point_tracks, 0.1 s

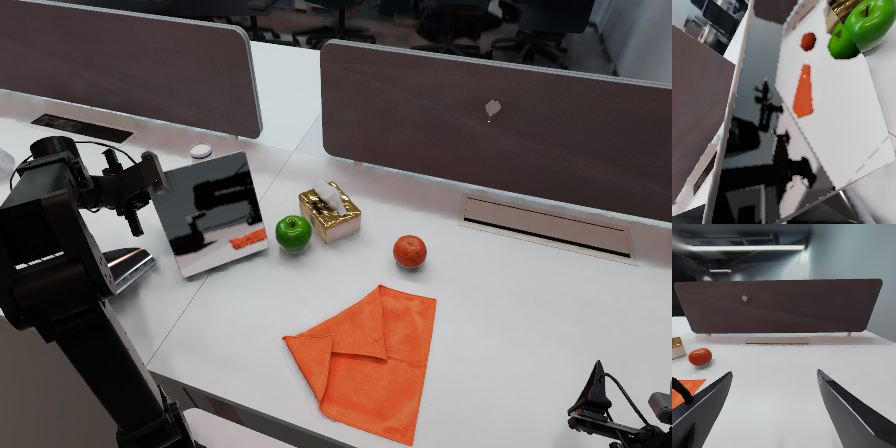R 396 205 518, 28 -71 64, 96 20 -20, 88. L -362 -63 793, 39 -7 92, 37 92 -9, 3. Camera 697, 0 -69 -73
0: (658.5, 483.1, 0.441)
1: (591.7, 368.5, 0.529)
2: (682.7, 391.3, 0.508)
10: (100.4, 192.5, 0.683)
11: (158.3, 198.0, 0.792)
12: (154.6, 187.7, 0.794)

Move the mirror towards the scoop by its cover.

0: (658.5, 483.1, 0.441)
1: (591.8, 368.4, 0.529)
2: (682.7, 391.2, 0.507)
10: (99.4, 187.5, 0.694)
11: (155.9, 193.7, 0.804)
12: (152.7, 184.8, 0.806)
